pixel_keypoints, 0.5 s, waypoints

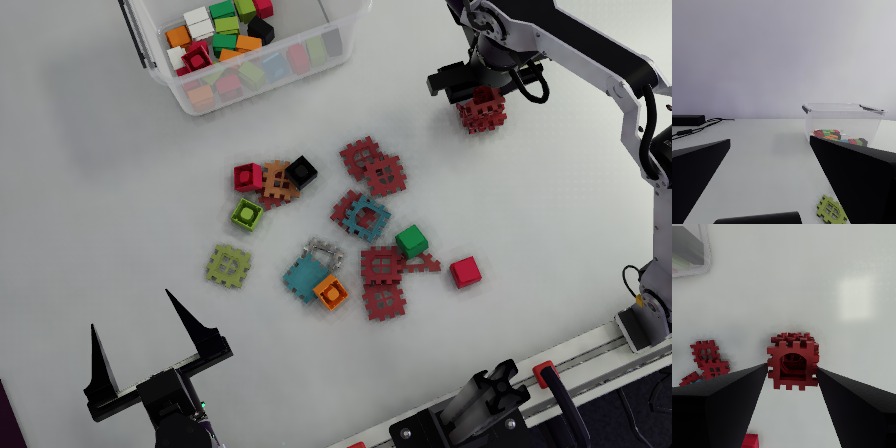R 192 -171 1394, -2 26 97, 95 -30 10, 52. L -229 105 1202, -45 -84 31, 89 -43 14, 88. Camera 1381, 0 -27 -96

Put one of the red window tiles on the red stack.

R661243487617314488676287488
